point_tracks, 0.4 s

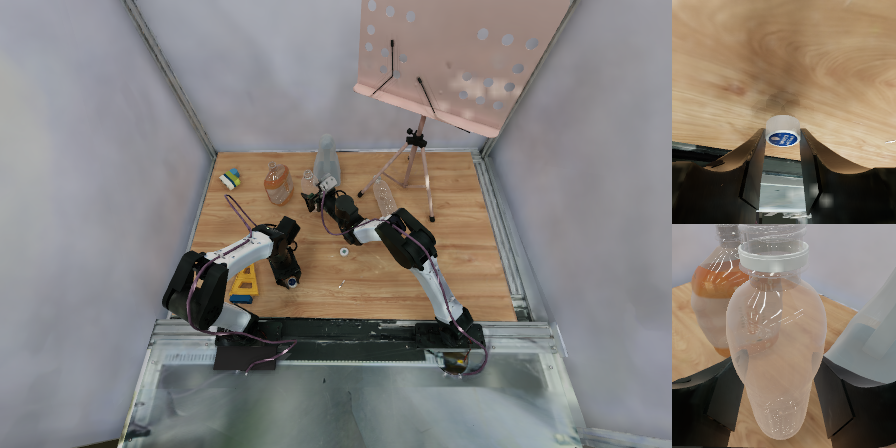R -91 -123 1049, -67 -67 31, 74 -61 29, 58. L -146 188 969, 7 50 86, 91 -38 15, 29. Camera 964, -3 -49 -87
0: (333.0, 211.8, 1.012)
1: (301.9, 196.0, 1.037)
2: (318.7, 183.4, 1.060)
10: (283.4, 267.5, 0.865)
11: (298.6, 278.1, 0.972)
12: (284.7, 284.2, 0.965)

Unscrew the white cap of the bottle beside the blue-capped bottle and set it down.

0: (332.9, 213.5, 1.027)
1: (306.6, 193.7, 1.053)
2: (314.6, 187.9, 1.064)
10: (284.9, 269.5, 0.881)
11: (294.0, 281.5, 0.986)
12: (288.4, 284.0, 0.982)
